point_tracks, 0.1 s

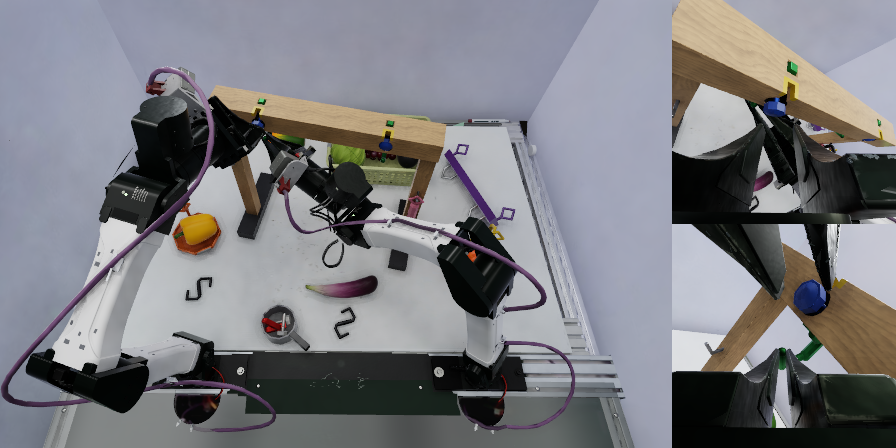R -135 -166 796, -79 -61 -8, 60 -75 -29, 9. L -150 -160 716, 35 -63 69, 77 -23 -60, 31. Camera 944, 1 -51 -86
0: (316.0, 177.1, 0.805)
1: (263.5, 145.6, 0.800)
2: (271.5, 133.8, 0.792)
10: (212.9, 169.7, 0.632)
11: (260.5, 128.0, 0.700)
12: (242.1, 138.6, 0.731)

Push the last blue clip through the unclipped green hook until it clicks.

0: (316.1, 177.1, 0.805)
1: (264.8, 143.8, 0.799)
2: (270.4, 135.6, 0.793)
10: (214.6, 176.9, 0.633)
11: (254.4, 128.4, 0.698)
12: (236.0, 139.4, 0.727)
